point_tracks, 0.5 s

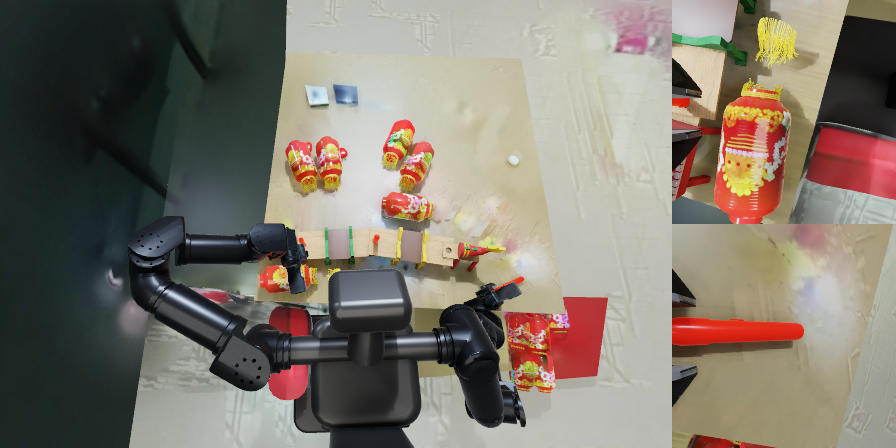R 635 274 1275, 65 -4 75, 40 87 -30, 44. L -133 130 1104, 1 32 95, -98 21 -6, 25. Camera 1326, -1 -32 -95
0: (486.5, 299.6, 1.184)
1: (491.2, 285.5, 1.284)
2: (500.1, 300.5, 1.265)
10: (292.5, 253.5, 0.990)
11: (291.0, 263.0, 1.103)
12: (303.7, 260.2, 1.105)

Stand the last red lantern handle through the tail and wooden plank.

0: (487.2, 298.4, 1.190)
1: (492.1, 284.9, 1.289)
2: (500.3, 298.8, 1.272)
10: (292.6, 253.4, 0.990)
11: (290.9, 263.0, 1.103)
12: (303.9, 260.1, 1.106)
